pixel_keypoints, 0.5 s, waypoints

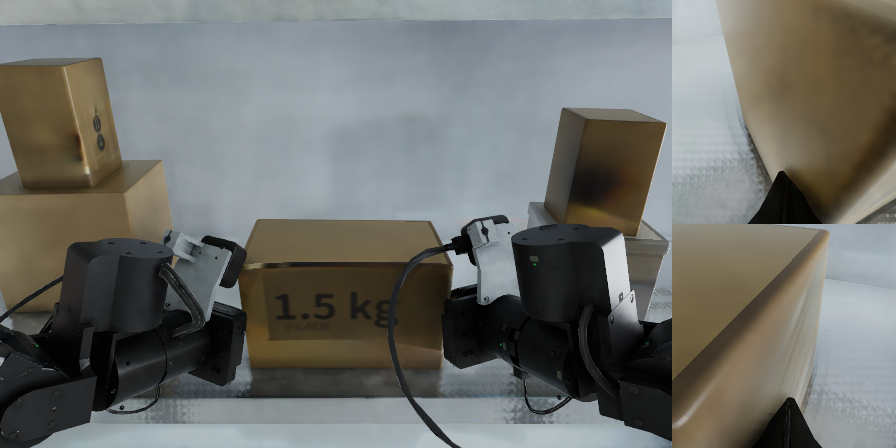R 125 86 532, -34 -9 94, 93 -16 32, 0. L -106 107 538, 41 -4 91, 90 17 -40, 0. Camera 369, -1 -92 -40

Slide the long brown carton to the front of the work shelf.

R685688435586636434601629440 L328690443428645439414637444
